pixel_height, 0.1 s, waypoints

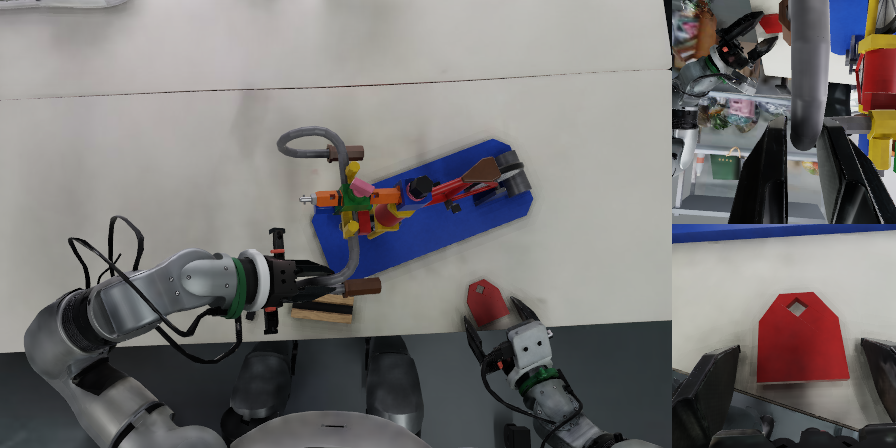R 221 848 -8, -32 57 76, 92 0 39, 70. L -19 656 31, 79 61 4, -11 8 99, 12. Camera 862, -1 99 15, 100 1 0

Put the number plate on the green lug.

R492313010499499500501 L327281205500500500488
